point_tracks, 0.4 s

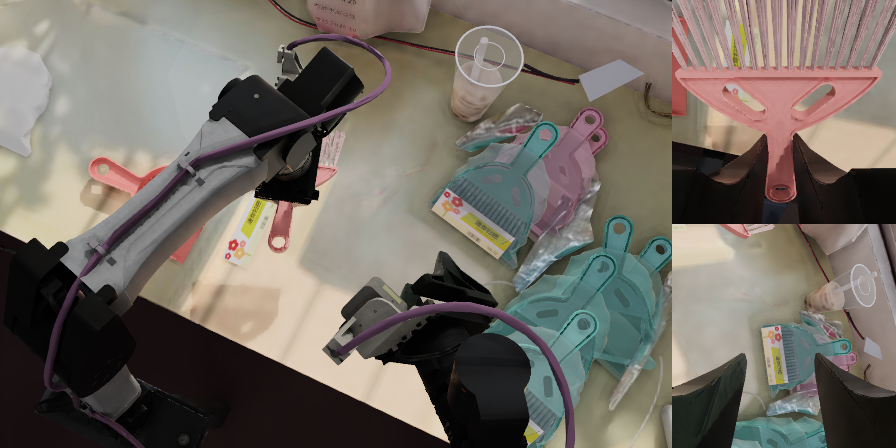R 94 55 709, -31 -72 62, 59 -66 -46, 51. L -62 -37 856, -1 6 100, 99 16 0, 18. Camera 952, 0 -27 -96
0: (475.7, 374.3, 0.635)
1: (403.7, 296.9, 0.726)
2: (447.8, 255.1, 0.693)
10: (279.6, 183.4, 0.736)
11: (301.6, 196.9, 0.856)
12: (272.3, 192.2, 0.856)

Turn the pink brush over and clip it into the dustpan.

0: (372.1, 307.2, 0.720)
1: (303.2, 245.4, 0.795)
2: (309.1, 210.7, 0.738)
10: (201.2, 104.2, 0.676)
11: (243.8, 134.3, 0.792)
12: (231.2, 124.3, 0.796)
